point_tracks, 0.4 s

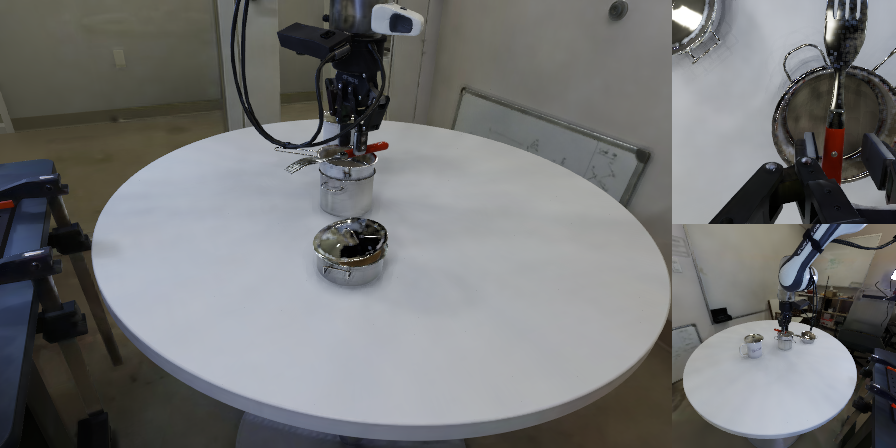R 26 -130 704, -5 86 51, -56 -44 70, 38. Camera 361, 3 -86 -51
0: (357.6, 65.3, 0.643)
1: (363.0, 149.1, 0.684)
2: (341.8, 137.7, 0.724)

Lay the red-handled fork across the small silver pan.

0: (359.4, 21.0, 0.611)
1: (373.2, 115.3, 0.638)
2: (335.5, 98.7, 0.707)
